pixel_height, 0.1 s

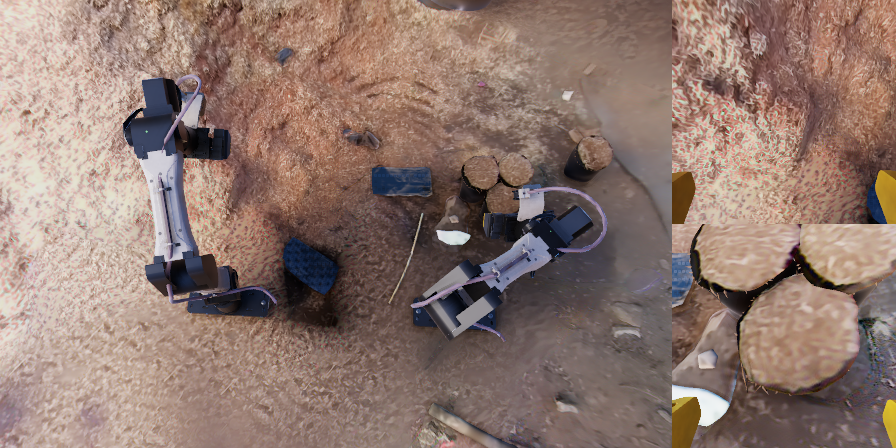R 422 1088 454, -6 72 69, 100 2 7, 94. L -296 919 553, 4 89 46, 100 -1 -7, 94. Camera 1227, 0 93 37, 100 0 0

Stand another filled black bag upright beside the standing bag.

R508217112499500500501 L198143308500500500500
